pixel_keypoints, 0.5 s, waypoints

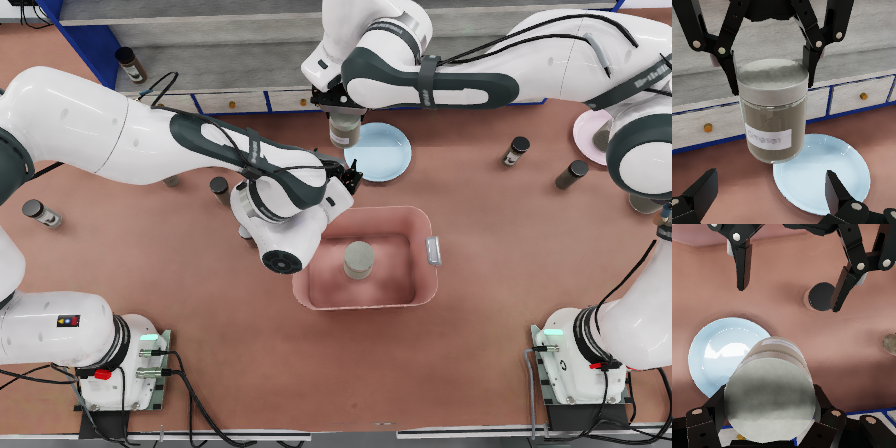R 21 -246 955, 1 34 94, -100 -8 4, 71. L -1 -153 968, 26 -63 73, 96 28 -10, 89. Camera 1045, -1 -35 -94

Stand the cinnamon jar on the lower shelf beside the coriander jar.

R510287501520340501498337500 L485445498522409497476391497
